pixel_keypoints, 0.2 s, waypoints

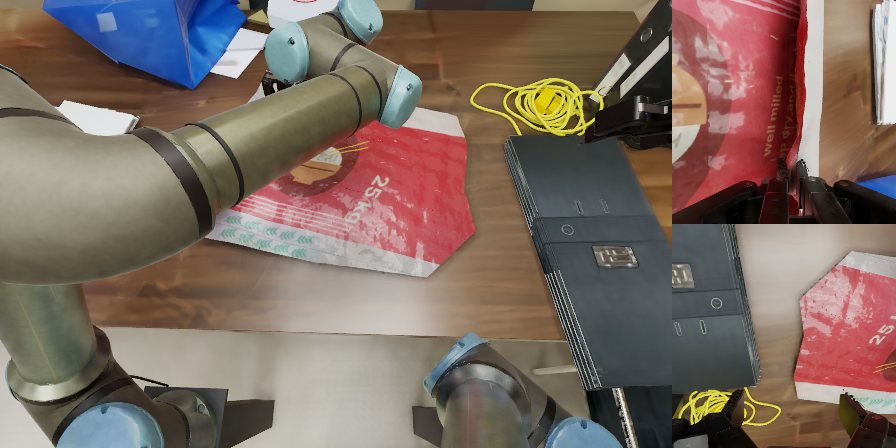R 384 -118 487, -8 3 100, -99 -7 -8, 78. L -137 -249 792, -57 24 79, -79 -43 -44, 9. Camera 750, -2 -43 -90

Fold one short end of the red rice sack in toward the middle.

R820333691761390647716378637 L493333571455357550461365548
